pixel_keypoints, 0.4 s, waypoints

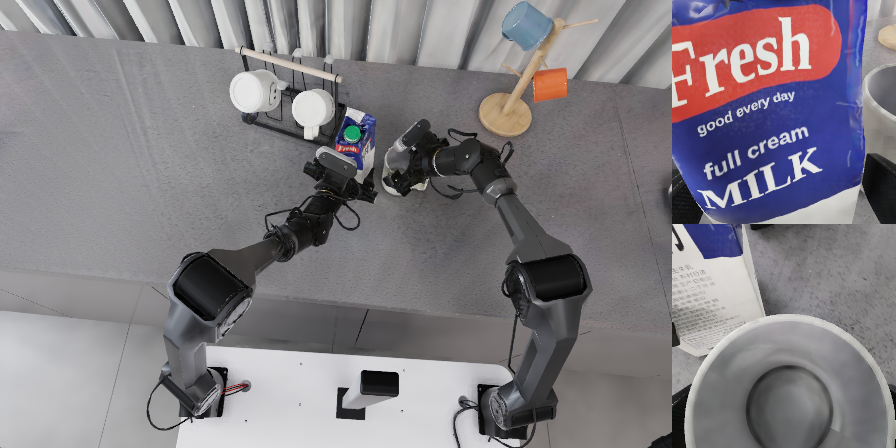R 148 -127 961, -49 -5 87, 67 -66 34, 98. L 34 -128 942, 39 -64 66, 90 42 -13, 85. Camera 893, 2 -41 -91

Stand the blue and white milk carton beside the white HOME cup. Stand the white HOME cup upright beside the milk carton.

R612407476555440477589387480 L489465470537423465489394468
